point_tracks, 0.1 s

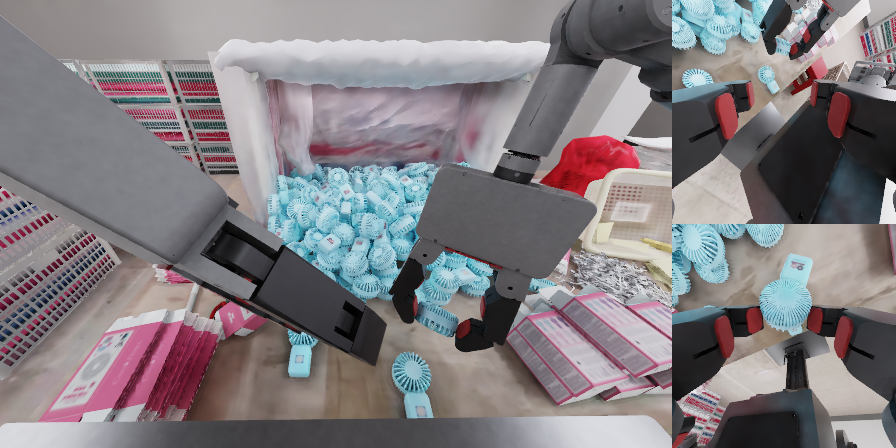R 181 191 429, -16 88 45, 87 34 -35, 49. L -11 117 264, 65 60 47, 64 -9 -77, 106. Base. Head 0 35. Camera 556, 0 -82 -58
0: (458.1, 276.4, 0.375)
1: (414.1, 317.1, 0.441)
2: (451.6, 335.3, 0.417)
10: (238.0, 273.4, 0.208)
11: (366.6, 341.9, 0.216)
12: (298.4, 313.9, 0.312)
base: (0.000, 0.000, 0.000)
head: (0.000, 0.611)

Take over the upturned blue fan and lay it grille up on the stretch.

0: (460.2, 276.9, 0.371)
1: (418.2, 320.6, 0.432)
2: (450.5, 336.4, 0.412)
10: (237.9, 273.6, 0.208)
11: (366.4, 342.1, 0.216)
12: (298.4, 314.2, 0.312)
head: (0.000, 0.609)
